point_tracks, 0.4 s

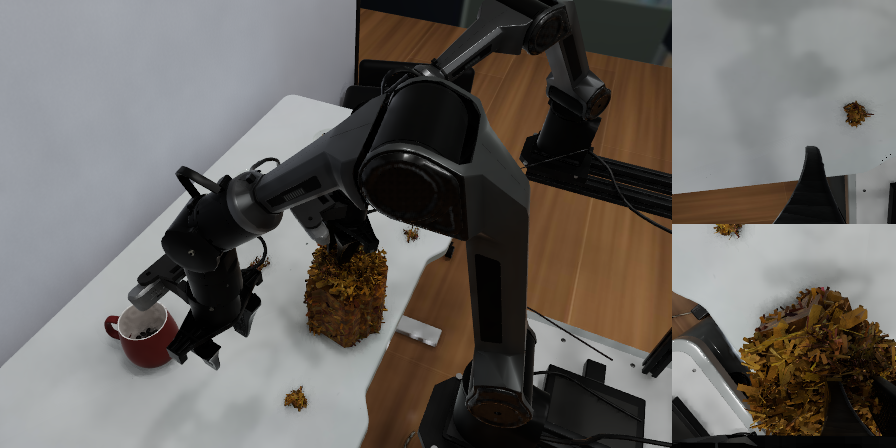R 5 44 823, -15 76 63, -52 -61 61, 22. L -144 156 665, 0 71 70, 55 -59 60, 51. Camera 780, 0 -71 -71
0: (351.3, 191.9, 0.747)
1: (345.7, 259.8, 0.811)
2: (332.2, 243.1, 0.836)
10: (210.6, 285.9, 0.581)
11: (244.0, 324.2, 0.686)
12: (207.0, 363.9, 0.644)

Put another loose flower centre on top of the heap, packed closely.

0: (351.5, 191.0, 0.746)
1: (348.6, 262.1, 0.805)
2: (329.9, 239.6, 0.839)
10: (210.7, 285.7, 0.581)
11: (244.1, 324.0, 0.687)
12: (206.7, 364.0, 0.644)
